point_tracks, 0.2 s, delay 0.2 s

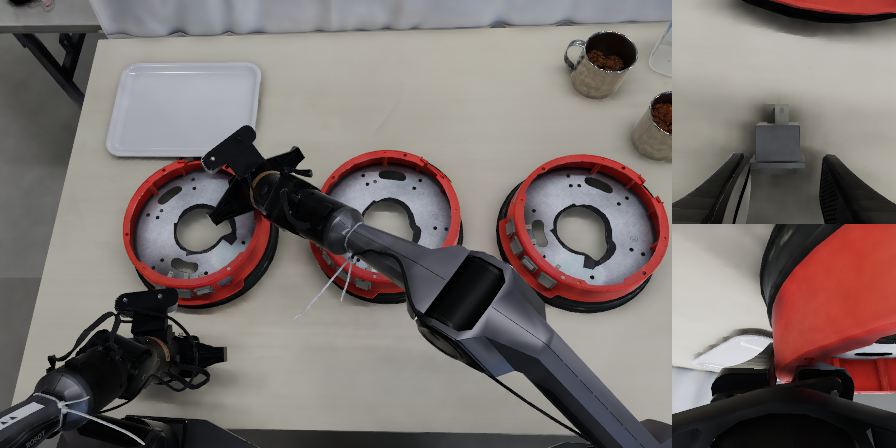R -145 -72 902, -41 -21 89, -76 61 -21, 11. L -226 191 834, 3 18 98, 100 -7 -2, 37. Camera 853, -7 -38 -92
0: (266.1, 189.6, 0.795)
1: (251.0, 171.9, 0.905)
2: (235.3, 183.7, 0.899)
10: (151.4, 359.6, 0.716)
11: (199.4, 354.3, 0.834)
12: (160.6, 357.1, 0.835)

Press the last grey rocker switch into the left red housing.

0: (267.3, 192.6, 0.803)
1: (249.9, 177.8, 0.912)
2: (239.9, 185.5, 0.908)
10: (152.3, 361.1, 0.721)
11: (199.2, 356.6, 0.839)
12: (161.1, 359.9, 0.839)
